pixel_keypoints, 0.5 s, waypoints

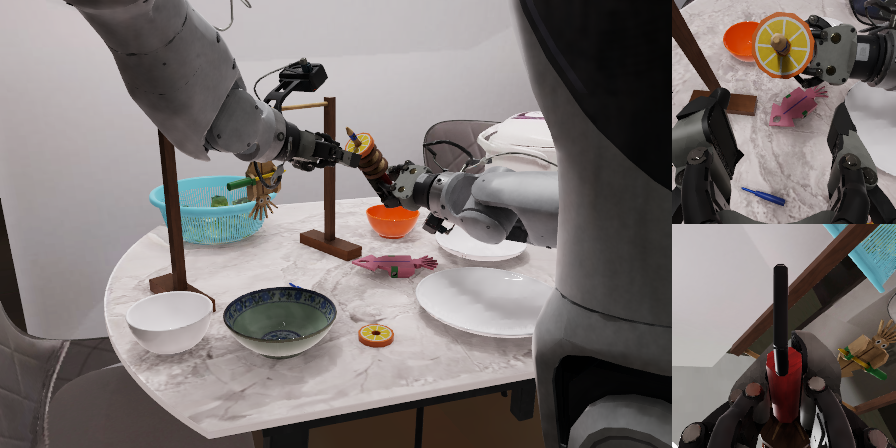R 67 -82 994, -70 -23 68, -53 80 -27, 7. L 0 -105 865, 61 9 78, 77 18 -62, 68. Camera 407, 0 -95 -32

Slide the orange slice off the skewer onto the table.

R590451500540425499534439501 L444359511521381500485370502
